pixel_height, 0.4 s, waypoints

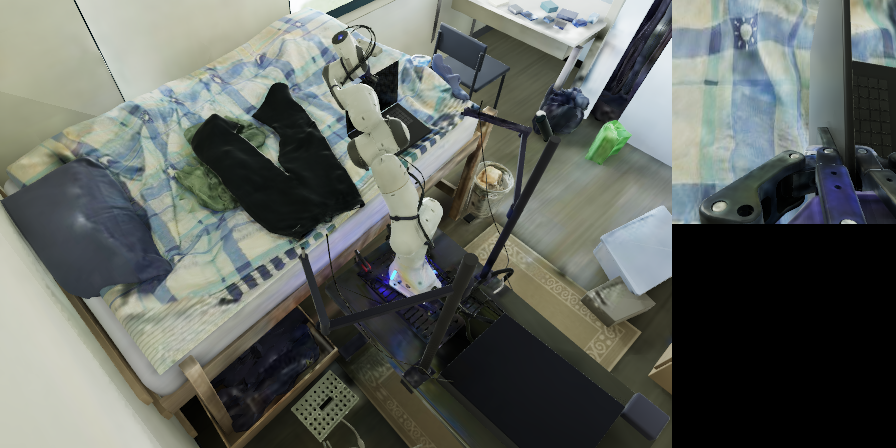R 148 1210 1650, 43 84 32, 70 -9 -71, 8. Camera 1568, -1 81 59, 100 1 0

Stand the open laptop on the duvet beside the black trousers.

R372089327489501495492
